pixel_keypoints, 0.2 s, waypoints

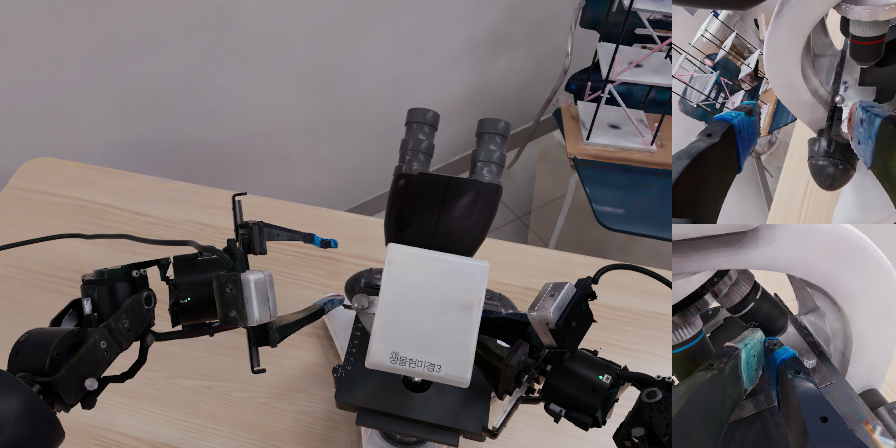R 113 91 684, -80 -38 47, 60 -60 53, 0. L -3 45 683, 96 -12 26, 12 99 5, 46. Camera 798, 0 -65 -76

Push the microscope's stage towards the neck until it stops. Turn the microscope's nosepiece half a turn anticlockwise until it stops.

R736716503611635498622614498 L386584506515612507507504504
